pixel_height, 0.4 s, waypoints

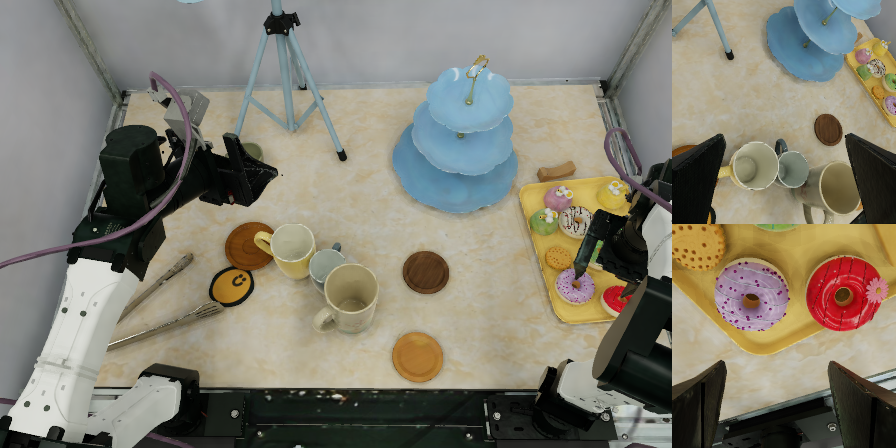R 426 880 379, 9 98 16, 88 -1 -48, 74. L -153 657 472, 61 31 73, 78 -41 -47, 89. Camera 979, -3 87 49, 100 4 0

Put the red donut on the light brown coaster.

R634278103466468510501 L250168322
